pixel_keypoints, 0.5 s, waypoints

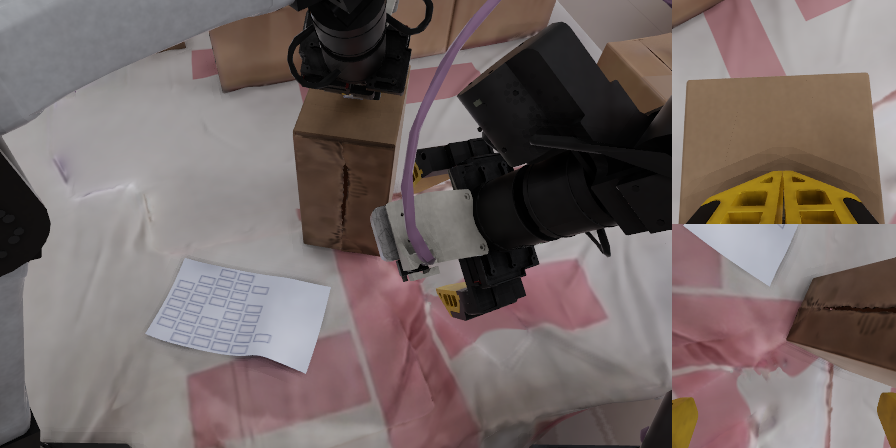R 93 13 469, -42 22 88, -27 -96 11, 94. L 25 -154 537, 10 5 99, 98 18 -11, 0. Camera 554, 0 -60 -80

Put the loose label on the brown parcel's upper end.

R692471498615610498579433500 L510236516528306512510302512
